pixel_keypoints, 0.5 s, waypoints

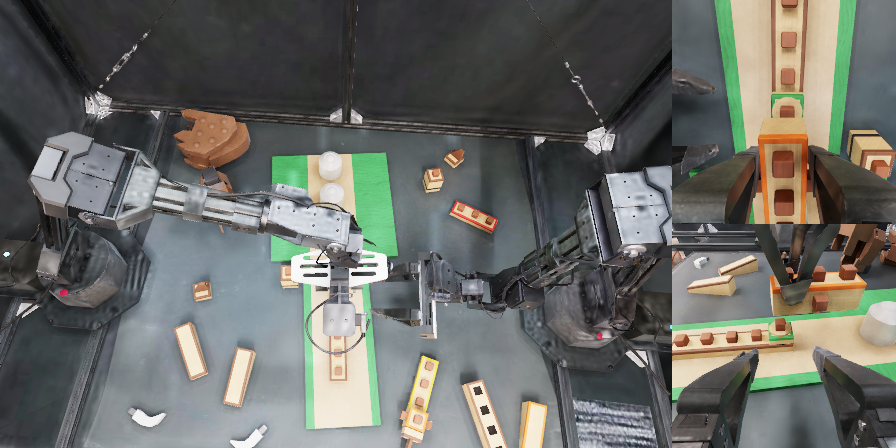R 73 131 831, -98 4 22, 6 -90 44, 47. L 5 108 805, 0 44 90, -100 3 -1, 31. Camera 867, 1 -44 -90

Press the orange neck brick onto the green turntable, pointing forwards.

R610608510544639512544583515 L504559512497595511508595511
